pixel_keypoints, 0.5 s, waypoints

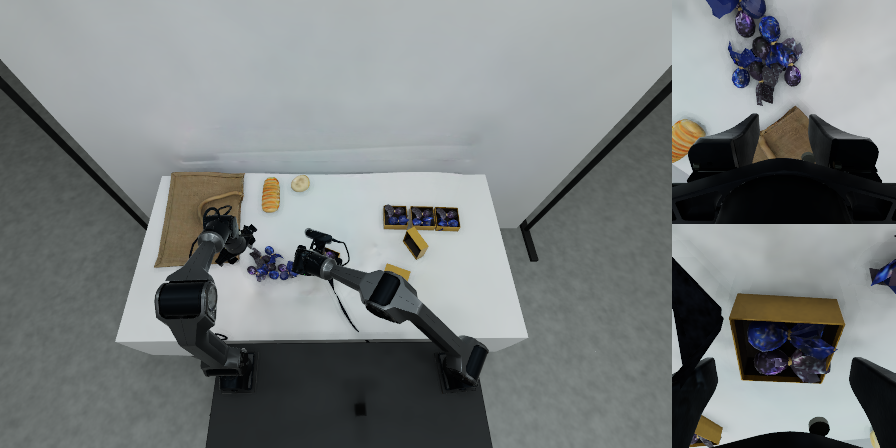R -47 118 1163, 17 8 98, -93 -30 18, 99. L -289 86 1075, -3 36 93, -63 72 -30, 47. Camera 1141, 0 -48 -88

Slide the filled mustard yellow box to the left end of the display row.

R477553495502561495468541496 L397523500398556499415528501
